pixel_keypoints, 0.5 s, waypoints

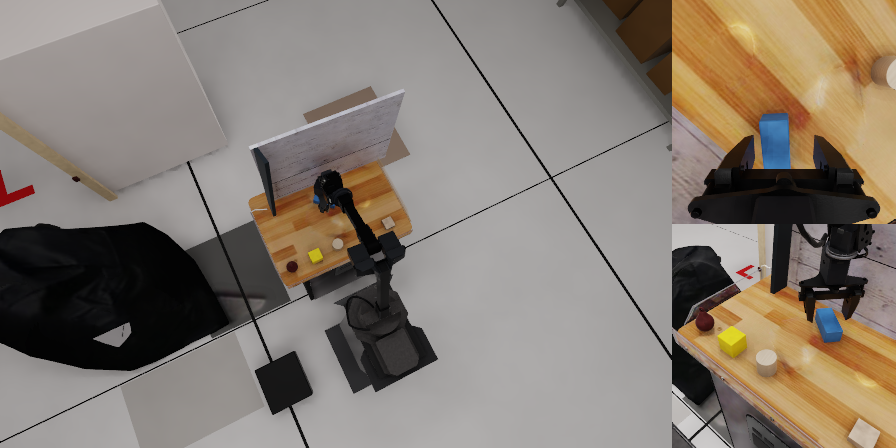R -22 -69 1162, -1 26 96, -33 91 -25, 55. Camera 1151, 2 -28 -96

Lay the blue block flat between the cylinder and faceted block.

R494437510498440510490480507
